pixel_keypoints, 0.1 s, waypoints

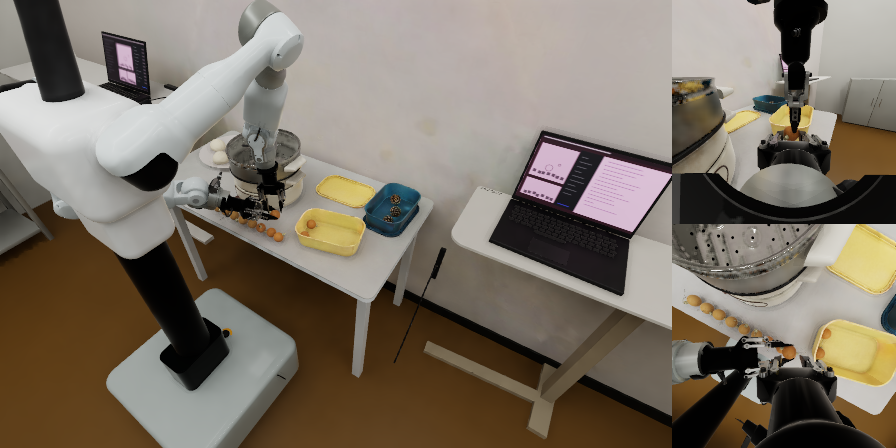R -218 -48 1215, 0 74 67, 100 3 -3, 44. L -219 -34 1237, 95 25 18, -4 68 -73, 36. Camera 913, 0 -74 -68

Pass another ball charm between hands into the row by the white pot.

R437435495430477495451476497 L396472523428491526430479519
